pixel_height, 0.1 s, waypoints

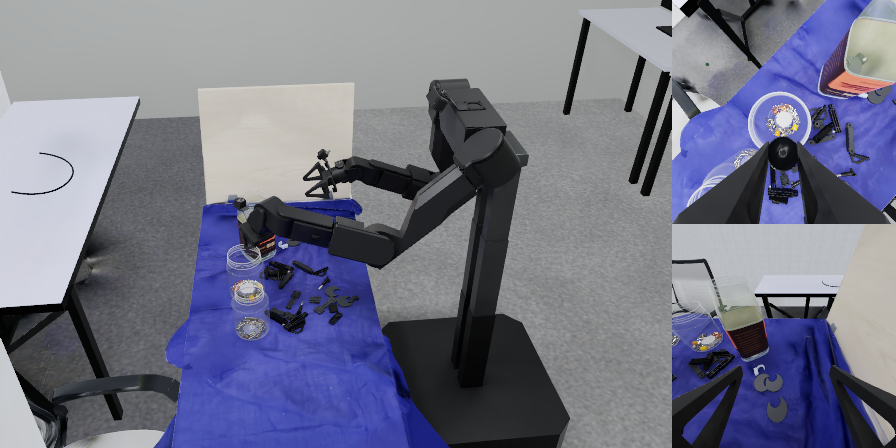R -95 1075 1797, -93 34 -11, -12 0 99, 99. L -244 1067 1456, -38 88 28, 66 4 75, 31. Camera 1260, 0 56 83, 100 0 0

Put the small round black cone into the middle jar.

R308185187500500500499 L247244185496499495493
